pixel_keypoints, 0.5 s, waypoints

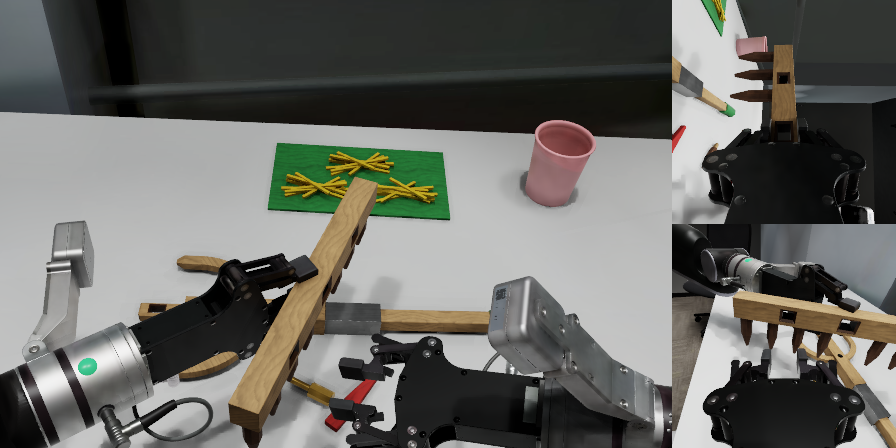R 11 121 528, -95 -6 31, 25 -75 62, 25. L -28 47 567, 83 -36 43, 5 -72 -70, 24. Camera 577, 5 -71 -71

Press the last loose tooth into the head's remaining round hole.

R726661540589786568577697564 L320673487464561502464586473
